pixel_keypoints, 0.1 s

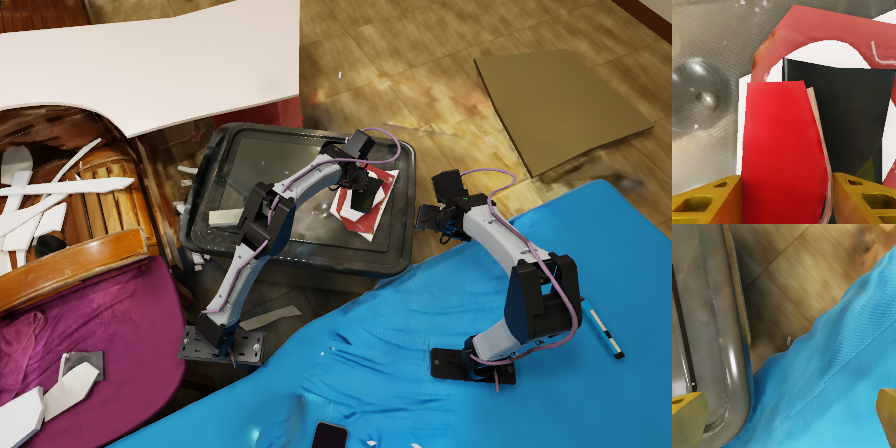R 283 7 1004, 9 14 99, 96 24 -13, 87. L 47 -130 1118, 14 5 99, 96 24 -15, 43. Camera 1029, 1 -46 -89

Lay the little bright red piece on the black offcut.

R614494500584496501625511500 L523430510529444512522441506
